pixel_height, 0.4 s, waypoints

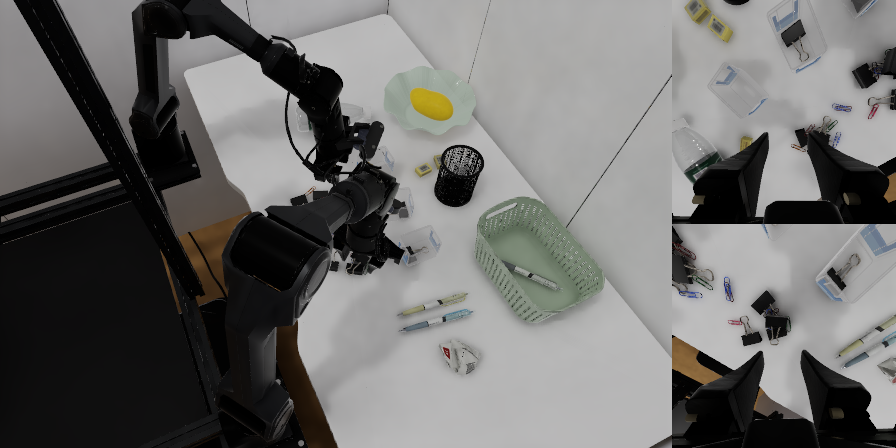R 38 808 448, -5 100 2, 89 5 -44, 47. L -1 799 650, 13 99 7, -34 11 -93, 47. Camera 883, -1 84 54, 100 1 0

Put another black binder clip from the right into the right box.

R361254072498507498501 L312171078509525505501
